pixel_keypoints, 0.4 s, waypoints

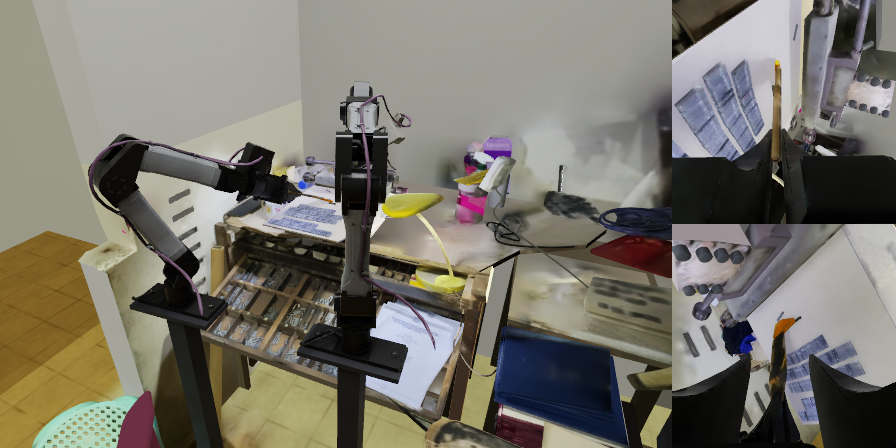R 46 -168 1175, 12 29 95, 40 86 -31, 50. L -116 -88 1219, 39 2 92, 22 -97 -8, 6. Camera 683, 0 -88 -47

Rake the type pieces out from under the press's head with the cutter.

R513379500512396499521423501 L438447497461443496460453496
